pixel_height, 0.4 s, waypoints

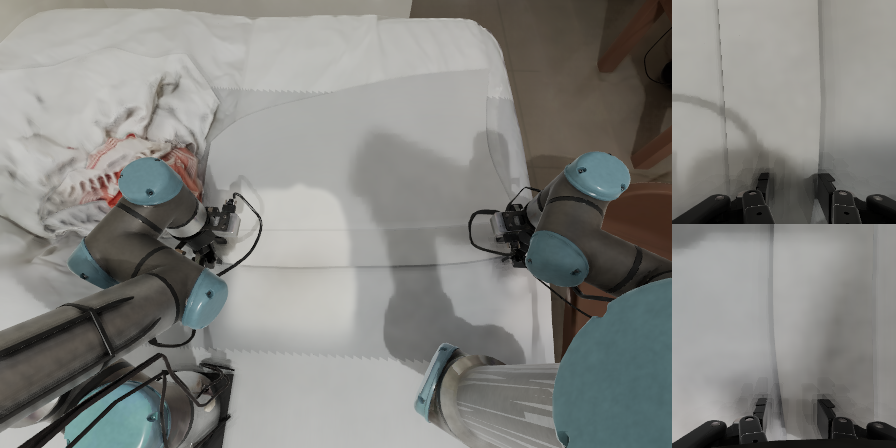R 367 734 264, 0 100 0, -7 0 100, 44. L -281 734 264, 0 100 0, -8 0 -100, 43. Camera 757, -2 91 41, 100 2 0

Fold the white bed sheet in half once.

R505250017500500500499 L219252016500500500501
